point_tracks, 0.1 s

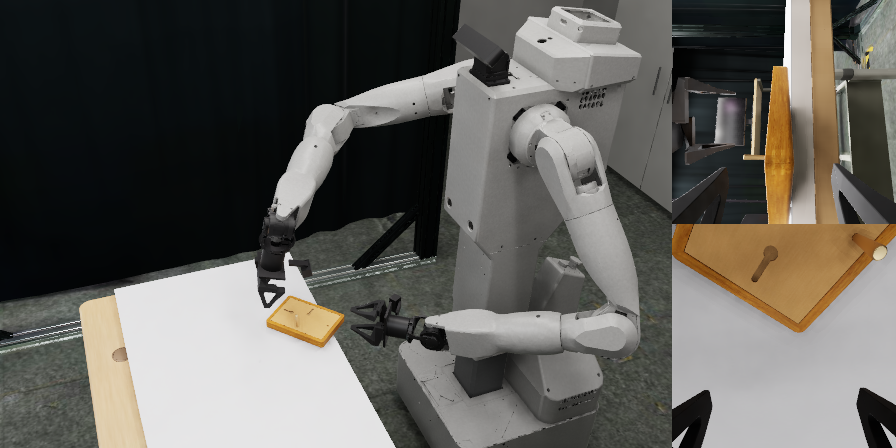R -179 175 1911, -20 82 54, 12 57 -81, 90. L 50 249 1969, -96 -15 24, 1 82 57, 63. Base. Head 0 45. Camera 1328, 0 -83 -56
0: (273.3, 255.2, 1.846)
1: (264.9, 279.2, 1.956)
2: (267.0, 306.8, 1.866)
10: (399.8, 327.1, 1.940)
11: (355.1, 330.4, 1.992)
12: (355.1, 306.8, 1.945)
base: (0.000, 0.000, 0.000)
head: (0.000, 0.779)

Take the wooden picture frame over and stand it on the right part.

0: (273.3, 255.2, 1.846)
1: (264.9, 279.3, 1.955)
2: (267.0, 306.8, 1.866)
10: (391.4, 331.1, 1.930)
11: (346.9, 333.7, 1.985)
12: (346.9, 309.5, 1.938)
